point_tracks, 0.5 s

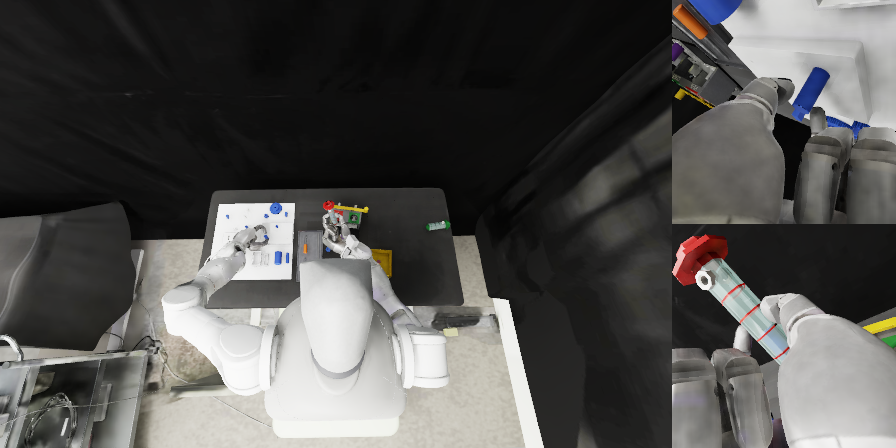R -15 -40 1173, -11 -99 1, 98 -11 -17, 21, tips -39 -81 196, -38 -109 196, -19 -77 100, 0 -79 94, 19 -84 81. L -327 59 1290, 53 11 84, -37 -86 35, 27, tips -43 80 196, -41 114 196, -17 76 101, 2 78 95, 22 81 85. Camera 1268, -1 -37 -93
0: (335.5, 242.8, 1.172)
1: (327.8, 215.2, 1.177)
2: (337.1, 214.1, 1.170)
3: (-0.039, -0.081, 0.196)
4: (-0.038, -0.109, 0.196)
5: (-0.019, -0.077, 0.100)
6: (0.000, -0.079, 0.094)
7: (0.019, -0.084, 0.081)
10: (245.1, 234.6, 1.190)
11: (264.5, 232.2, 1.299)
12: (267.4, 241.0, 1.282)
13: (-0.043, 0.080, 0.196)
14: (-0.041, 0.114, 0.196)
15: (-0.017, 0.076, 0.101)
16: (0.002, 0.078, 0.095)
17: (0.022, 0.081, 0.085)

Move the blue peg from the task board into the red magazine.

0: (335.5, 242.8, 1.172)
1: (330.1, 214.9, 1.175)
2: (334.7, 214.4, 1.171)
10: (245.3, 234.8, 1.193)
11: (265.5, 234.9, 1.297)
12: (266.7, 238.6, 1.290)
13: (-0.039, 0.087, 0.192)
14: (-0.038, 0.107, 0.193)
